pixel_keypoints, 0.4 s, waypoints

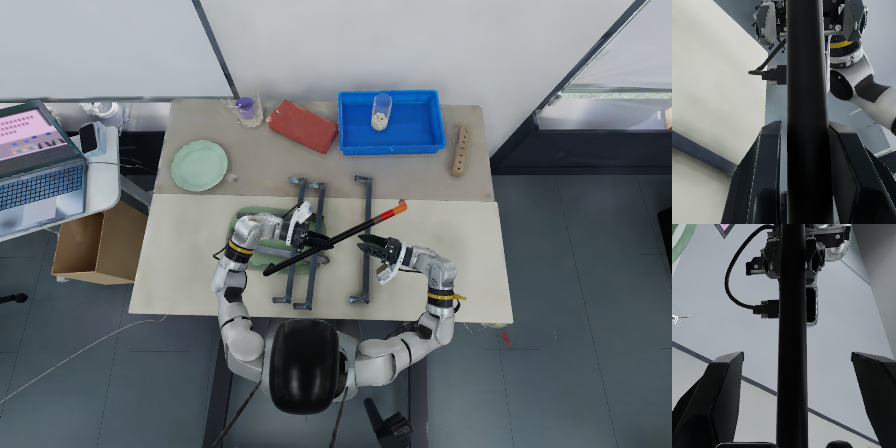R 65 43 821, -95 -30 2, -12 31 -94, 54. L -15 49 832, 96 27 8, -4 41 -91, 19. Camera 1030, 0 -30 -95

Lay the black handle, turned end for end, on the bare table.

R553539503508512499506526508 L449510500494531510495525490
